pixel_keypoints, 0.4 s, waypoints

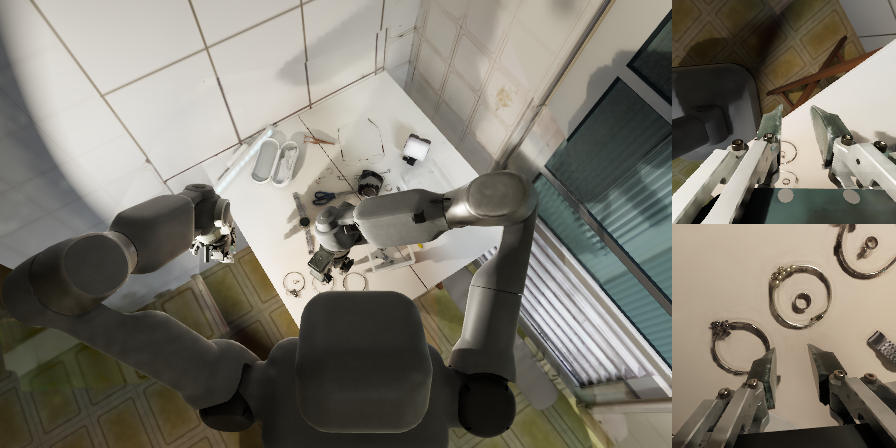R 1 128 1258, 0 40 92, -83 -52 22, 31. L -270 85 1182, 1 39 92, 12 -91 39, 26. Camera 1252, -1 -40 -92

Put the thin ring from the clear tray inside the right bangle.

R553496521559528520540514519 L386524500399534501396563499
